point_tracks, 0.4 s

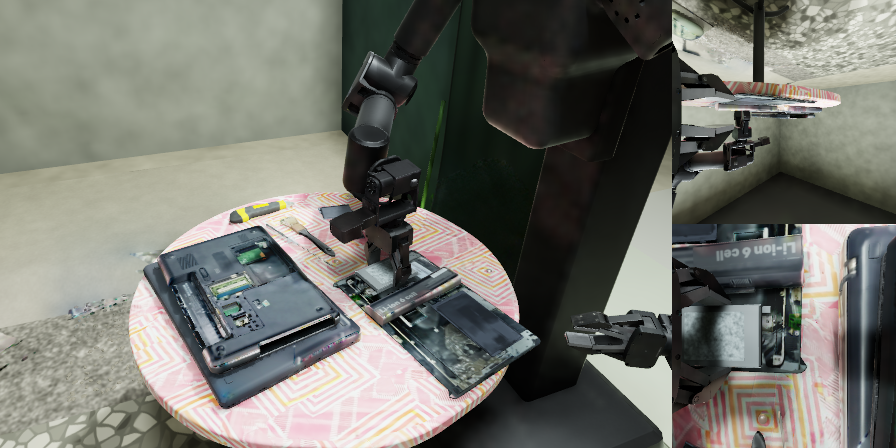R 102 98 1003, 0 85 53, -57 -44 69, 72. L 409 182 837, -98 -10 16, 0 -84 -54, 31. Camera 636, 0 -84 -54
0: (389.6, 222.4, 0.939)
1: (401.3, 284.4, 0.971)
2: (372.0, 261.4, 1.035)
10: (654.7, 341.0, 0.818)
11: (581.7, 320.4, 0.824)
12: (573.9, 342.2, 0.851)

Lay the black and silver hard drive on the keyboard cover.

0: (389.4, 218.4, 0.936)
1: (403.7, 282.7, 0.963)
2: (369.8, 256.2, 1.037)
10: (654.7, 341.1, 0.818)
11: (581.6, 320.7, 0.824)
12: (574.0, 342.2, 0.851)
